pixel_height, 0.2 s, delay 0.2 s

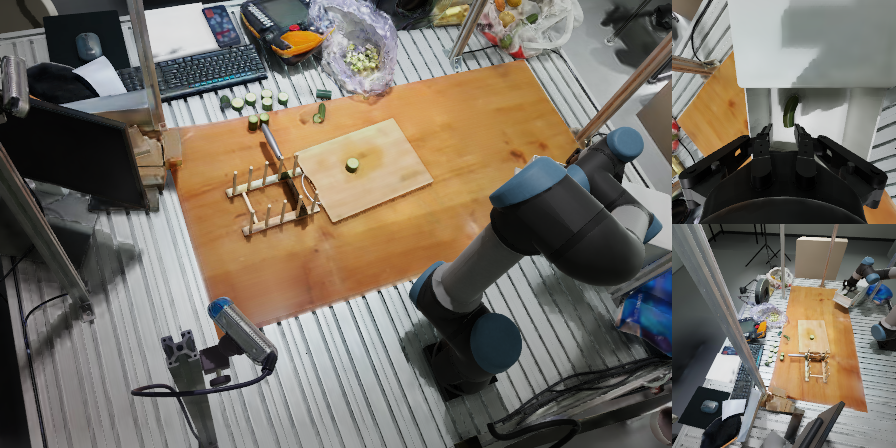R 795 1186 768, 6 97 24, -26 24 -93, 34. Camera 1348, 14 88 44, 99 -16 0

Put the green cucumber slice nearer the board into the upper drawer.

R568176196500500500501
